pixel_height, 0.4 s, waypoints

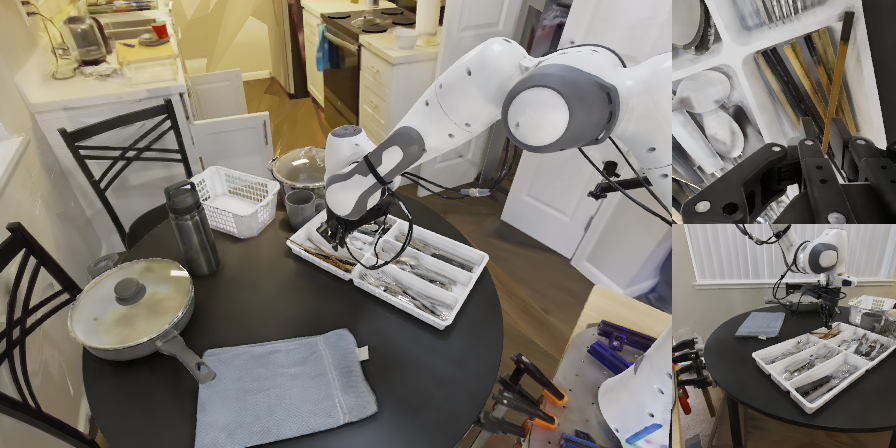R -1 708 773, -5 100 4, -81 -2 -58, 17. Camera 785, -1 63 77, 100 1 0

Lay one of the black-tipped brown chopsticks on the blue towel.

R333252064499505497500
